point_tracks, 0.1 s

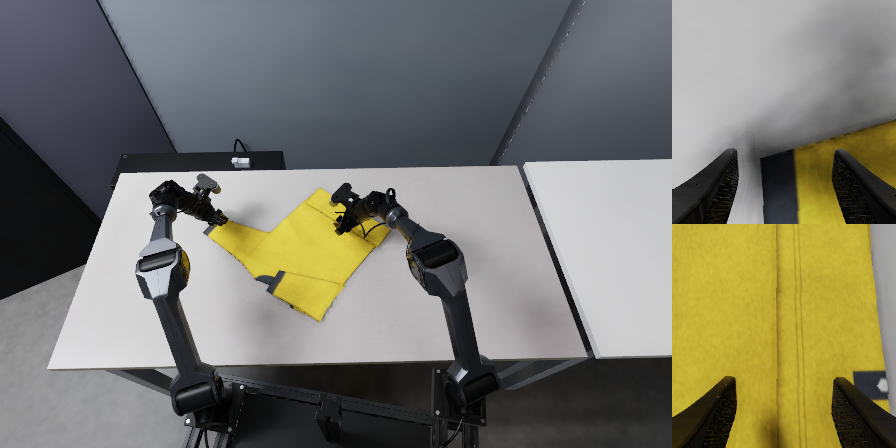R 23 -18 1160, -46 16 88, 62 -65 44, 56. L -375 -29 1185, 31 21 93, 79 49 -37, 55. Camera 1013, -1 -54 -84
0: (363.5, 210.7, 1.055)
1: (335.8, 226.1, 1.143)
2: (350.6, 210.3, 1.177)
10: (192.1, 205.3, 1.074)
11: (225.4, 220.7, 1.171)
12: (209.6, 209.4, 1.199)

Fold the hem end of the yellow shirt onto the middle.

0: (364.0, 209.7, 1.055)
1: (335.5, 224.7, 1.142)
2: (350.3, 208.7, 1.176)
10: (187.7, 203.2, 1.065)
11: (221.9, 217.6, 1.164)
12: (205.7, 205.7, 1.190)
